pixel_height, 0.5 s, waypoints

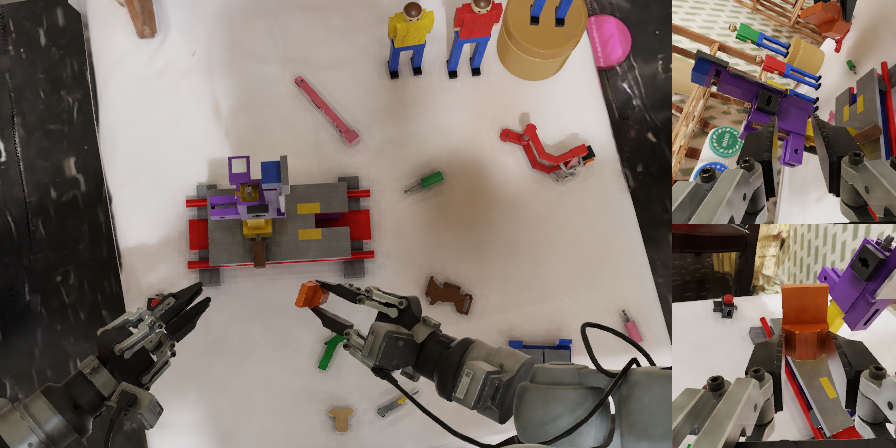R -18 1196 215, -80 36 48, 35 -38 86, 28. L -150 1172 209, 72 14 68, 22 88 -41, 22. Camera 1359, 0 97 24, 100 0 0

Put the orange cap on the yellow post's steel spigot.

R321296162500500500472 L235321169453481455498
